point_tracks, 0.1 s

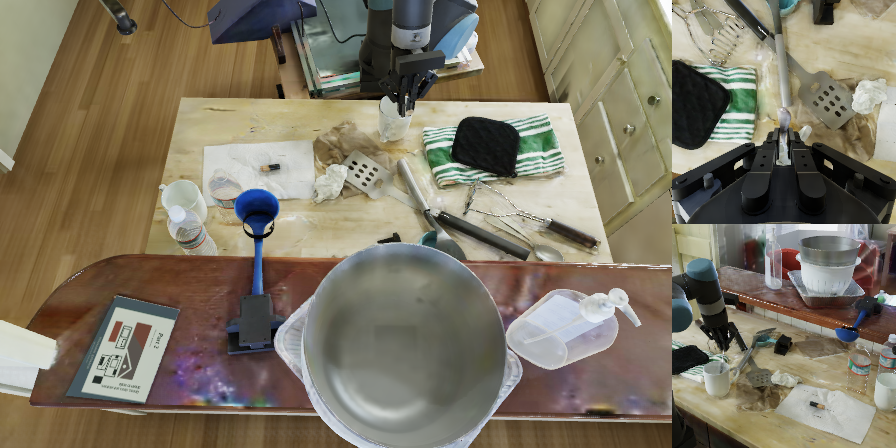R 157 -262 1007, 6 66 75, -98 18 -8, 9. Camera 935, 0 -45 -89
0: (409.1, 57.6, 0.918)
1: (412.0, 106.7, 1.009)
2: (399.5, 108.8, 1.006)

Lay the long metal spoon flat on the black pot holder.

0: (409.6, 56.3, 0.912)
1: (410.6, 106.1, 1.003)
2: (401.9, 107.6, 1.001)
